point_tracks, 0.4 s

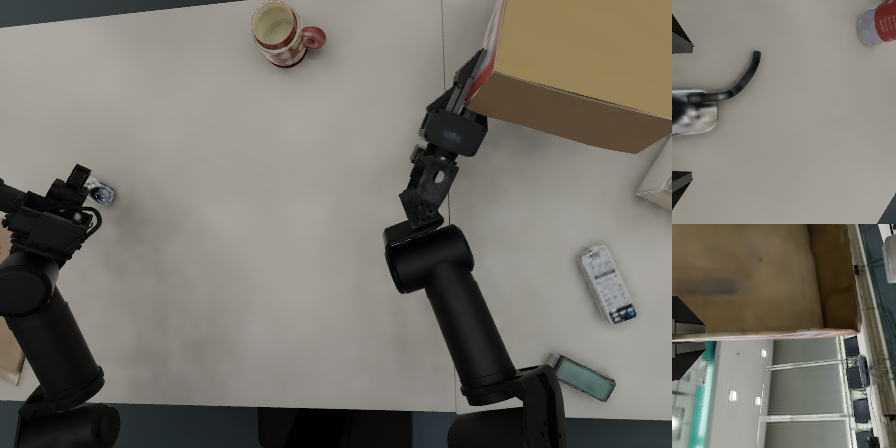R 199 -218 503, 35 -89 -28, -93 -36 -3, 7. L -529 -67 741, -41 -36 84, 53 -84 -10, 84. Camera 739, -13 3 -99
0: (443.6, 147.5, 0.536)
1: (491.0, 67.4, 0.503)
2: (472.7, 60.0, 0.502)
10: (59.3, 210.2, 0.641)
11: (84.4, 168.4, 0.736)
12: (60.5, 212.5, 0.747)

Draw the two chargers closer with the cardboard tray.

0: (444.2, 148.3, 0.529)
1: (488.3, 67.6, 0.505)
2: (474.9, 62.0, 0.504)
10: (59.2, 210.2, 0.641)
11: (84.4, 168.2, 0.736)
12: (60.4, 212.6, 0.747)
